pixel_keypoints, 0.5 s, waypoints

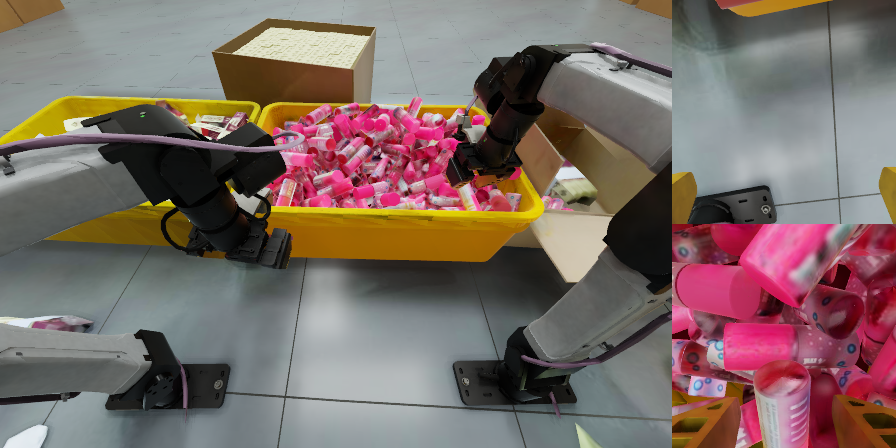R 281 -86 567, -3 51 86, 99 -10 10, 48. L -148 55 452, 3 50 86, 99 13 -11, 94. Camera 566, 0 -64 -77

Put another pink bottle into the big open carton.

R658384527614449523641445522 L385493500447555499381541501
